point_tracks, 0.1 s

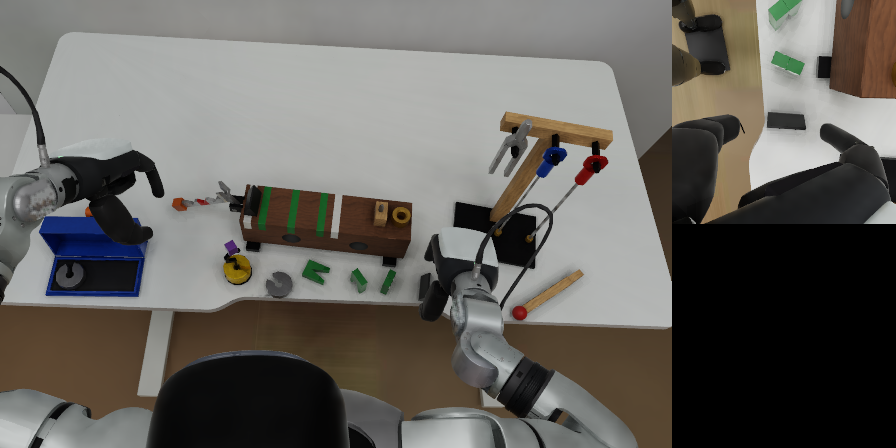R 151 88 863, -21 37 90, 7 -92 40, 68, tips -8 66 198, -14 154 200, -17 98 120, -37 101 116, -58 102 120. L -269 -20 779, 30 47 83, 10 -88 47, 54, tips -6 69 202, -4 138 207, 5 92 125, 26 97 121, 46 100 126. Camera 868, 5 -45 -89
0: (460.9, 254.5, 0.755)
1: (429.6, 304.9, 0.846)
2: (429.9, 253.0, 0.880)
3: (-0.008, 0.066, 0.198)
4: (-0.014, 0.154, 0.200)
5: (-0.017, 0.098, 0.120)
6: (-0.037, 0.101, 0.116)
7: (-0.058, 0.102, 0.120)
10: (96.2, 163.3, 0.680)
11: (157.8, 188.6, 0.797)
12: (144.3, 232.8, 0.762)
13: (-0.006, 0.069, 0.202)
14: (-0.004, 0.138, 0.207)
15: (0.005, 0.092, 0.125)
16: (0.026, 0.097, 0.121)
17: (0.046, 0.100, 0.126)

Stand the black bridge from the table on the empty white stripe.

0: (456.1, 252.1, 0.763)
1: (431.5, 304.6, 0.853)
2: (432.9, 256.1, 0.889)
10: (96.4, 163.3, 0.680)
11: (158.4, 186.6, 0.798)
12: (143.7, 234.9, 0.761)
